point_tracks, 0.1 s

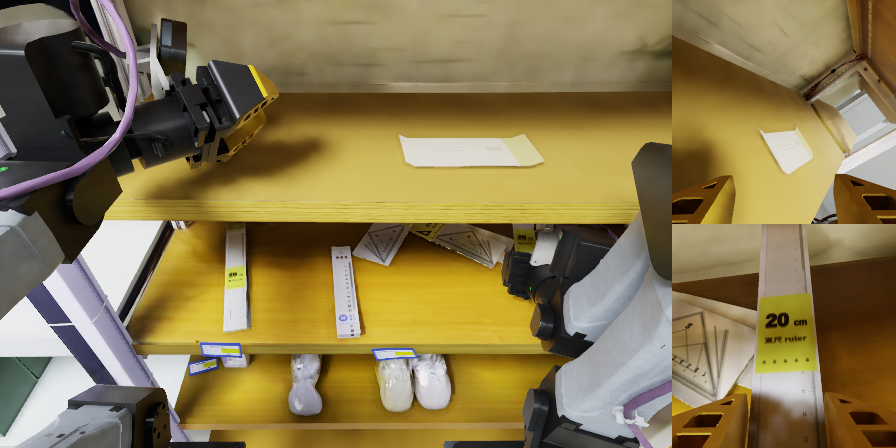R 323 64 661, 19 -25 95, 98 13 -16, 34. L -81 -128 420, 80 -39 46, 38 -27 -89, 45. Camera 526, -1 -76 -65
0: (552.4, 291.4, 0.547)
1: (511.4, 259.8, 0.666)
2: (545.4, 264.3, 0.657)
10: (145.4, 136.5, 0.365)
11: (267.0, 86.8, 0.391)
12: (254.0, 119.7, 0.449)

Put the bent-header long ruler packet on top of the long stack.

0: (552.8, 290.6, 0.546)
1: (516.2, 259.5, 0.663)
2: (541.1, 262.8, 0.657)
10: (145.5, 136.7, 0.365)
11: (267.0, 87.0, 0.391)
12: (254.1, 119.8, 0.449)
